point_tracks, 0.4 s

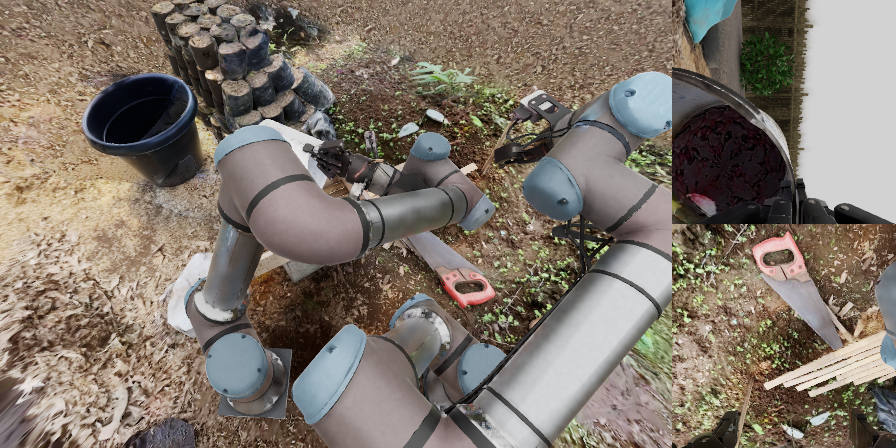R 379 -125 736, 3 5 100, -100 -1 3, 87. L -68 -184 893, -91 -40 9, 14 -51 -85, 5. Camera 1064, 0 -52 -85
0: (556.7, 147.0, 0.616)
1: (549.3, 162.8, 0.734)
2: (495.7, 162.4, 0.737)
10: (353.2, 168.1, 0.882)
11: (309.0, 145.9, 0.882)
12: (308.2, 152.9, 0.904)

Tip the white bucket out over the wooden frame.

10: (295.9, 114.9, 0.836)
11: (251.5, 121.4, 0.879)
12: (256.6, 126.2, 0.896)
